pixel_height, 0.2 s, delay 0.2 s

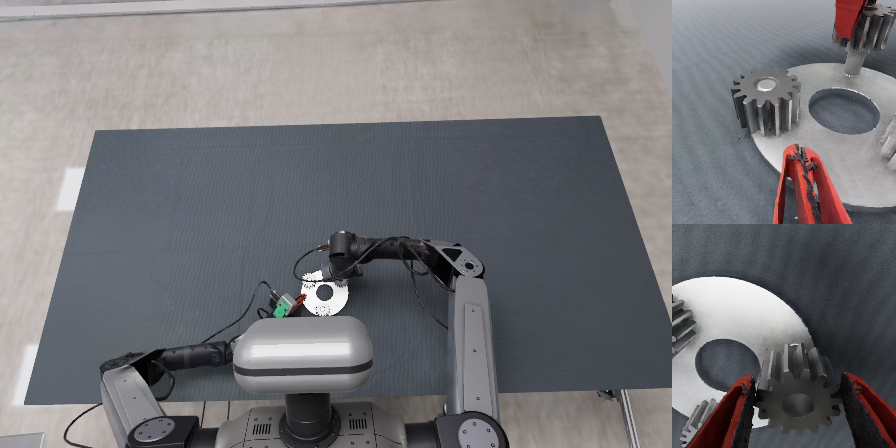R 2 1144 325, -1 100 0, 98 1 20, 42. L -108 1190 282, 66 31 69, 72 2 -70, 0. Camera 1205, -1 92 40, 100 1 0

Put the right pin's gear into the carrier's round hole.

R334282067500493500483 L302300005496499501500
